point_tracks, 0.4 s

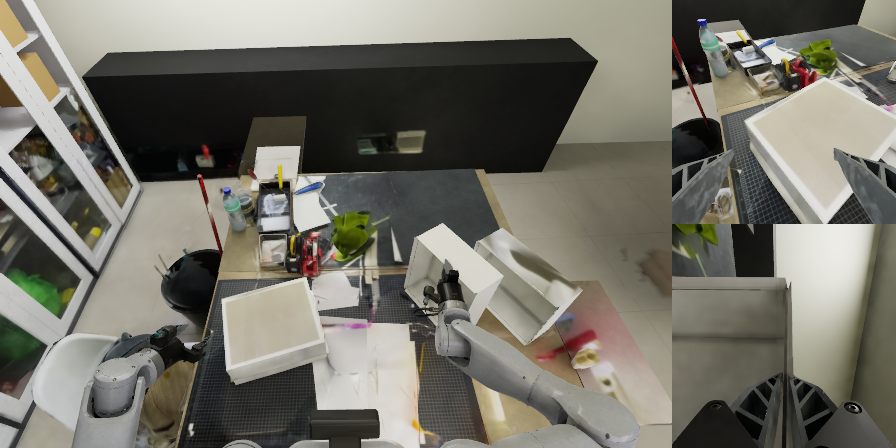R 331 117 1059, 11 -73 67, -2 -68 -73, 3. L -382 303 974, 32 -19 93, 93 26 -26, 83. Camera 1174, -3 -68 -74
0: (450.4, 297.7, 0.978)
1: (445.2, 265.2, 1.067)
2: (446.8, 260.7, 1.050)
10: (164.5, 356.8, 0.862)
11: (213.4, 339.9, 0.960)
12: (182.8, 327.3, 0.987)

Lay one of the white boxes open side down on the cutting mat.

0: (451.6, 294.1, 0.962)
1: (446.7, 261.1, 1.050)
2: (448.1, 257.0, 1.035)
